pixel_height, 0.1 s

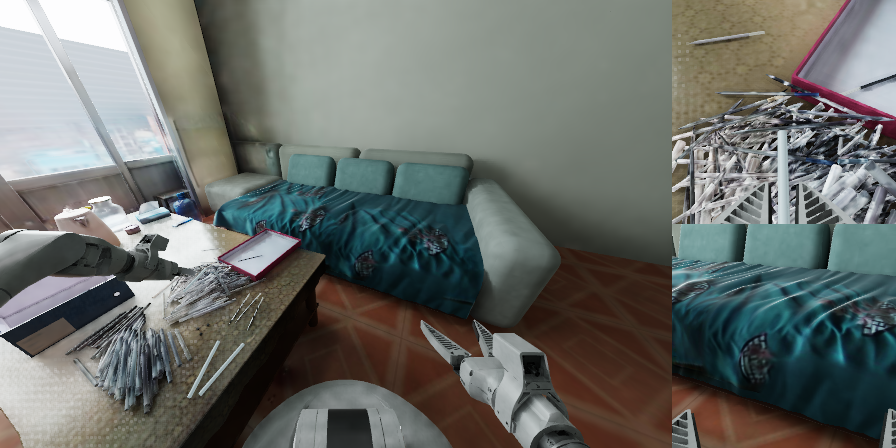R 280 459 296, 0 37 93, 100 0 0, 119. L -552 514 541, 0 77 64, 100 -1 1, 16. Base. Camera 593, 0 49 87, 100 1 0

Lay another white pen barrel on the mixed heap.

R450326133 L184270106501500500501 B500500500
